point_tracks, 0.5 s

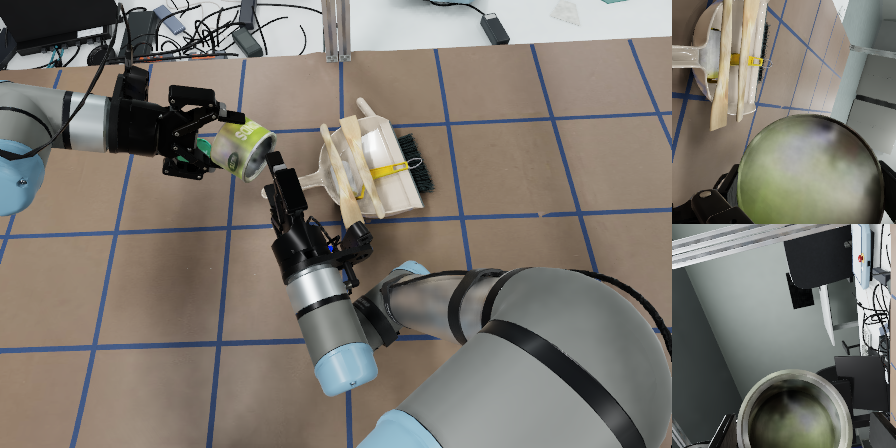R -97 -81 647, -37 -87 33, -17 41 89, 88. L -146 -123 653, 92 7 38, 33 -65 -69, 84. Camera 824, -5 -41 -91
0: (298.1, 240.4, 0.607)
1: (272.5, 149.0, 0.599)
2: (269.7, 187.1, 0.695)
10: (152.9, 130.3, 0.607)
11: (245.8, 114.2, 0.617)
12: (233.3, 168.0, 0.689)

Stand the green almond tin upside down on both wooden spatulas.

0: (315.4, 224.8, 0.613)
1: (295.3, 132.7, 0.605)
2: (289.5, 171.9, 0.702)
10: (151.3, 129.8, 0.606)
11: (241.8, 125.1, 0.630)
12: (234.1, 157.9, 0.674)
